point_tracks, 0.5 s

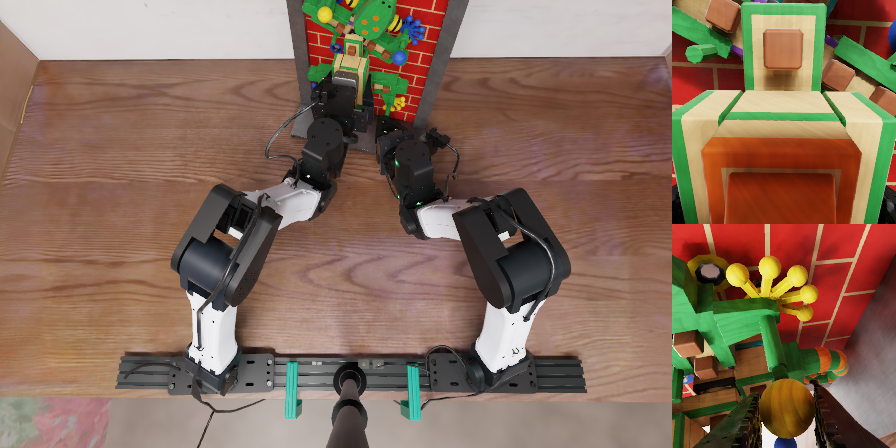R 99 -207 874, -24 -80 54, 6 55 84, 23. L 28 -275 785, 24 -94 24, 97 22 -12, 63. Camera 873, -1 -34 -94
0: (402.1, 167.2, 0.809)
1: (383.7, 117.6, 0.856)
2: (383.1, 132.9, 0.892)
10: (335.5, 134.8, 0.756)
11: (372.4, 82.1, 0.780)
12: (329.5, 74.4, 0.790)

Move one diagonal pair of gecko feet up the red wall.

0: (405.4, 161.8, 0.783)
1: (386.3, 112.0, 0.832)
2: (385.5, 123.6, 0.859)
10: (334.7, 135.6, 0.758)
11: (368.2, 82.5, 0.782)
12: (332.1, 75.4, 0.789)
